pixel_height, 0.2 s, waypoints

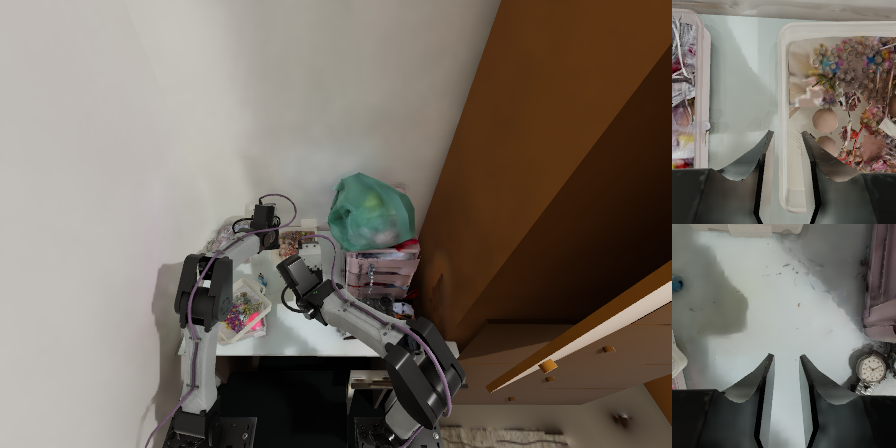R -63 729 440, -7 63 77, 100 0 9, 20. L -223 815 669, -4 71 71, 100 0 7, 21. Camera 866, 1 73 69, 100 -2 0

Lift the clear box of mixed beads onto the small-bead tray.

R310286137 L271247038497501500499
